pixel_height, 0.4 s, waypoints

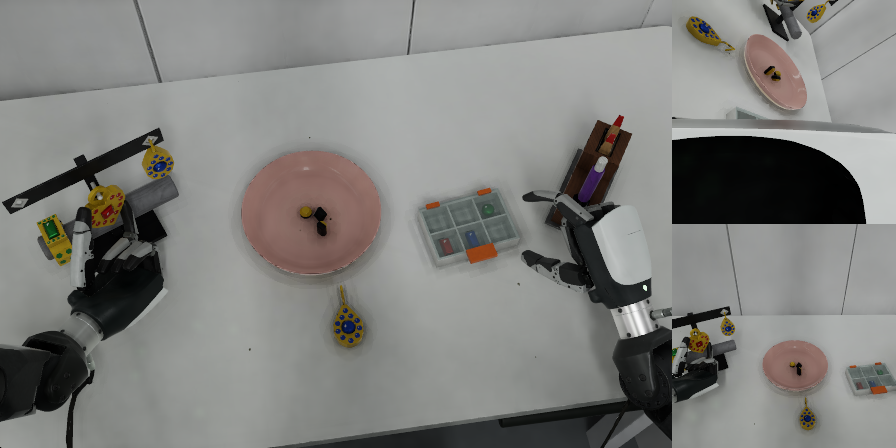R 249 955 482, -91 31 27, -5 -74 68, 68, tips -63 108 176, -56 199 166, -41 122 106, -58 127 97, -85 124 93. L -303 966 513, -10 -55 83, 46 71 53, 59, tips -4 112 189, -5 192 182, 5 124 115, 23 129 113, 45 130 116. Camera 1093, 0 89 46, 100 0 0

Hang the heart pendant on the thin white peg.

R530230138500500500504t500501500i500499500l500500500 L105212124500500500482
